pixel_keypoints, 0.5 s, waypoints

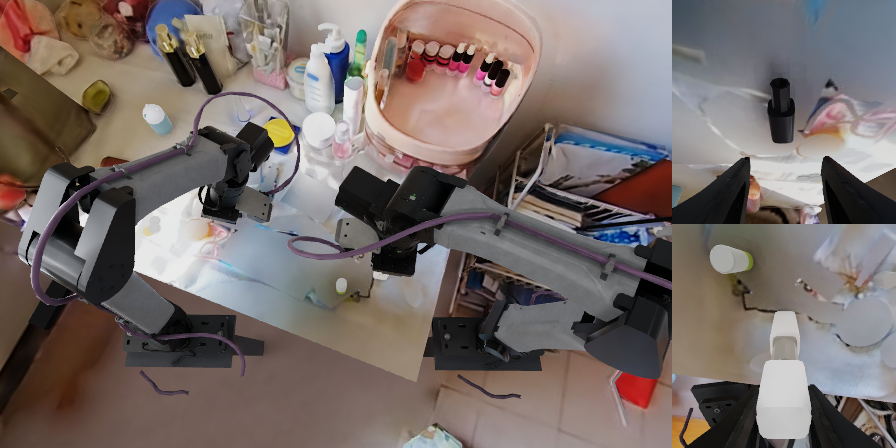R 94 56 666, -1 33 94, 16 -93 33, 27. L -246 -35 798, -37 27 89, -12 93 -34, 45. Camera 796, 0 -33 -94

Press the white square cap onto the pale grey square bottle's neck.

R560526558549560555550546541 L392446500382495501389457499
